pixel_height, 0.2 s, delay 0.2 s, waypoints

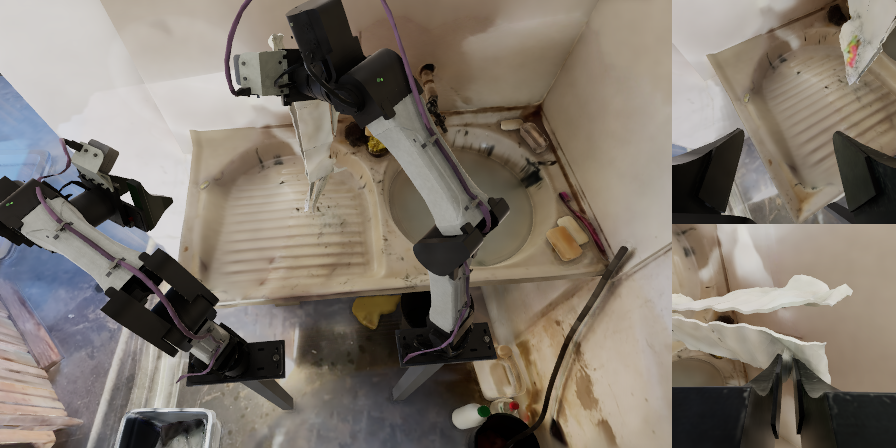R -57 447 573, -48 46 75, 1 -85 53, 9. L -369 606 427, 44 31 84, 89 -2 -46, 87. Camera 894, -1 86 50, 100 2 0

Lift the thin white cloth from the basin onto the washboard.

R304065445504501496491 L148191288501500500500
